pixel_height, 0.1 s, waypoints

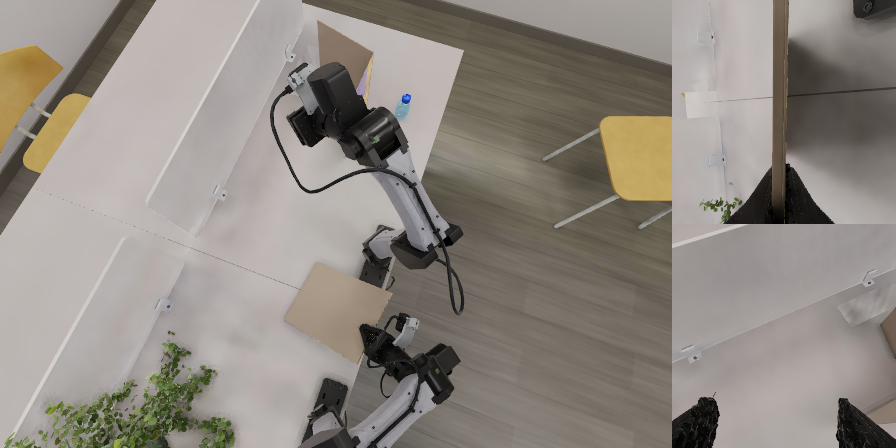R -70 643 433, -52 63 58, 74 0 67, 59. L 69 912 5, -56 56 61, 51 81 -28, 5. Camera 1059, 0 96 29, 100 0 0

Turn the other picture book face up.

R302113415501501500499 L362324181501500501495
